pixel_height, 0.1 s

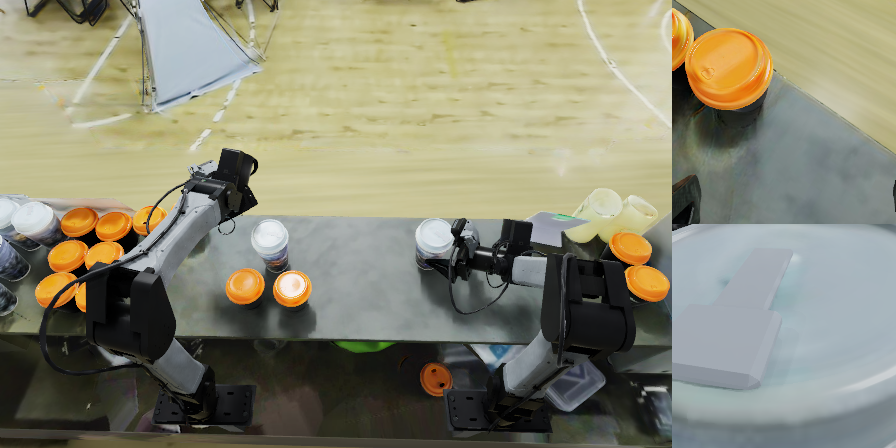R 234 812 474, -81 37 45, 49 2 87, 80. L -288 716 539, -40 76 51, 80 2 60, 97. Camera 890, -1 83 56, 100 2 0

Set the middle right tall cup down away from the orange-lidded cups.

R437250077500500500499 L207203164505467502501
